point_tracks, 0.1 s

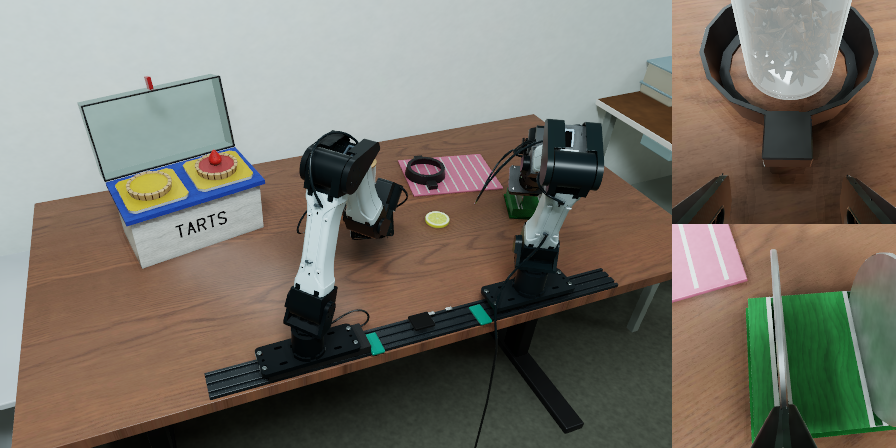R 481 -94 1480, 15 13 98, 98 8 -16, 3. L 77 -5 1447, -8 -4 100, 100 -5 8, 51. Camera 922, 0 -79 -61
0: (533.7, 177.2, 1.362)
1: (520.2, 186.7, 1.482)
2: (529.5, 187.3, 1.478)
10: (373.9, 224.1, 1.328)
11: (381.1, 221.3, 1.450)
12: (352.7, 222.6, 1.444)

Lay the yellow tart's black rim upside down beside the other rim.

0: (533.7, 177.2, 1.362)
1: (520.8, 186.7, 1.482)
2: (528.9, 187.3, 1.478)
10: (372.3, 223.1, 1.354)
11: (380.5, 221.1, 1.476)
12: (354.0, 221.9, 1.473)
